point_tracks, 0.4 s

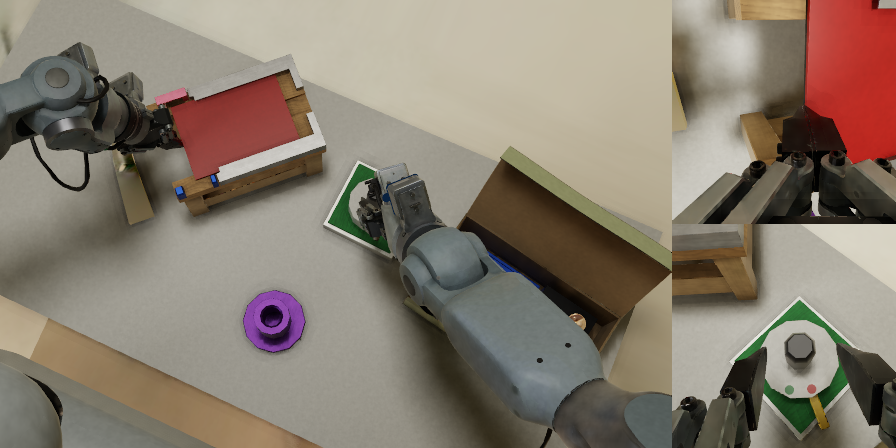R 64 -42 1277, -21 -32 92, 93 -35 9, 48. L -237 -121 1305, 33 11 94, 88 -41 -26, 0. Camera 1380, 0 -24 -97
0: (402.0, 220.8, 1.166)
1: (357.9, 203.3, 1.273)
2: (400.6, 187.6, 1.280)
10: (136.5, 127.1, 1.192)
11: (185.0, 141.1, 1.302)
12: (174.1, 146.8, 1.308)

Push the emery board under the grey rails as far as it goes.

0: (402.0, 220.8, 1.166)
1: (357.5, 203.5, 1.273)
2: (401.0, 187.4, 1.280)
10: (138.6, 125.7, 1.193)
11: (186.8, 139.6, 1.303)
12: (175.8, 145.3, 1.308)
